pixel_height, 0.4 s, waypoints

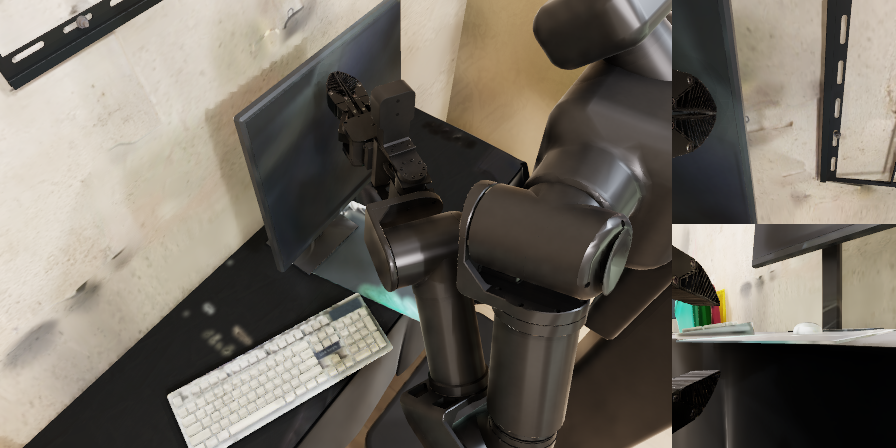R 260 1054 568, -100 5 -3, 5 100 -3, 59. L -9 554 666, -39 -1 92, 92 0 39, 0. Camera 1062, -2 82 58, 100 2 0

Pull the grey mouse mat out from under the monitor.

R459288006500500500501 L337083508500500500500
